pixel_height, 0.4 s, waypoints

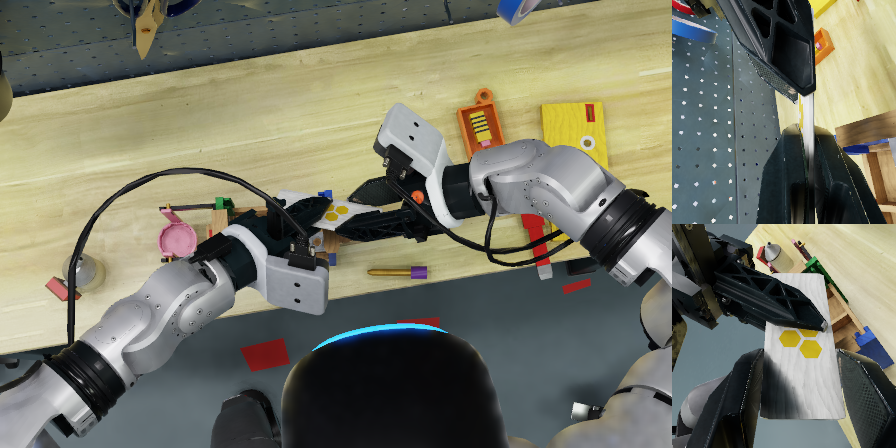R 16 856 154, -86 50 -9, 26 59 76, 42. L -13 869 162, 71 45 54, -3 79 -61, 4. Camera 1029, 0 99 17, 100 0 0

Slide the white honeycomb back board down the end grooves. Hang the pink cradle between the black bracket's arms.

R351213173500499501515 L322207160500500500496
